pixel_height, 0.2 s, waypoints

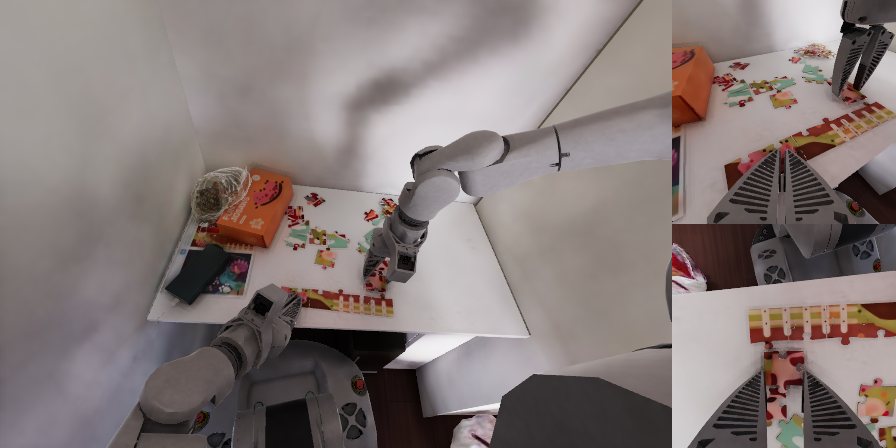R 196 601 327, -1 100 0, -99 -1 12, 48. L -5 607 253, 38 64 67, 87 0 -49, 5. Base. Head -14 52. Camera 625, 12 77 62, 99 -15 0

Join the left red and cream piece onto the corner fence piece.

R383281021500493499497 L295300018500500500501 B500500500
